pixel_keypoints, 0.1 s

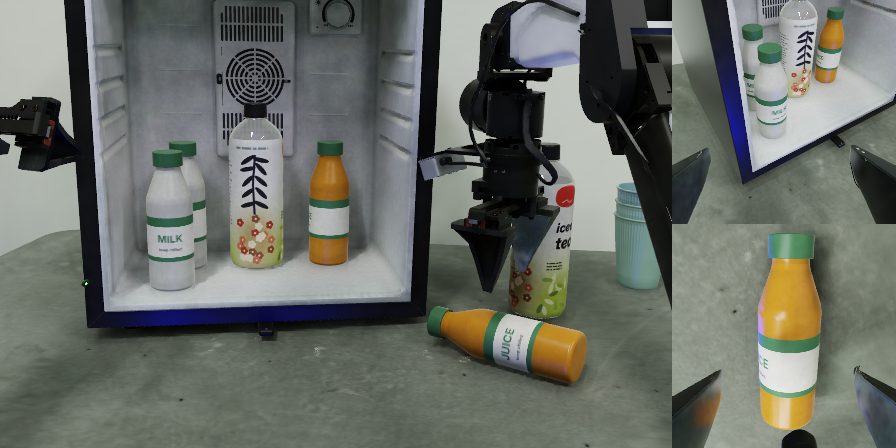R 185 52 773, 0 97 23, 60 -18 78, 79. L -278 -68 658, 37 16 92, 92 9 -38, 87. Camera 346, 0 -97 -25

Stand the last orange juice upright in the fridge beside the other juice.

R676424504650604507686571502 L112329500248393499157384501
